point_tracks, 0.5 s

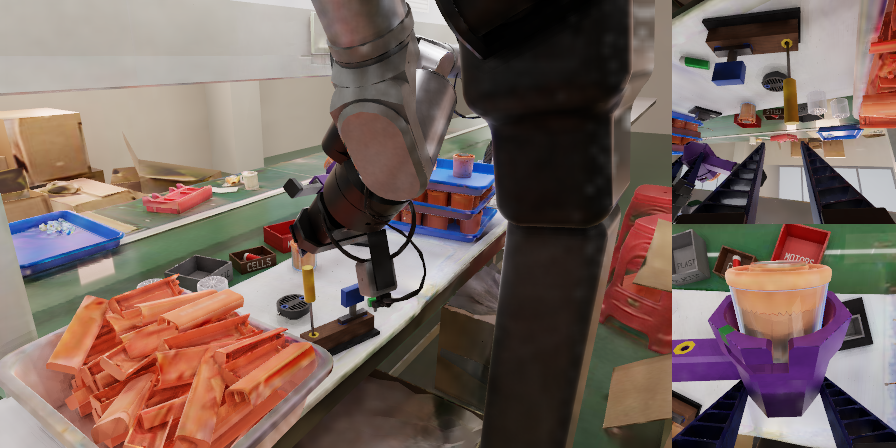R 58 -78 1007, -41 83 39, 51 -15 85, 68. L -29 37 671, -33 47 82, -86 21 -47, 39. Camera 439, -1 -94 -34
0: (388.1, 138.2, 0.961)
1: (353.4, 189.7, 0.970)
2: (372.0, 186.2, 1.045)
10: (344.6, 208.7, 0.572)
11: (297.3, 254.9, 0.657)
12: (333.6, 245.1, 0.685)

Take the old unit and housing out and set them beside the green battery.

0: (408.5, 142.3, 1.009)
1: (374.8, 187.7, 1.013)
2: (369.6, 180.9, 1.054)
10: (302.3, 167.3, 0.662)
11: (283.1, 206.8, 0.767)
12: (318.3, 198.7, 0.778)
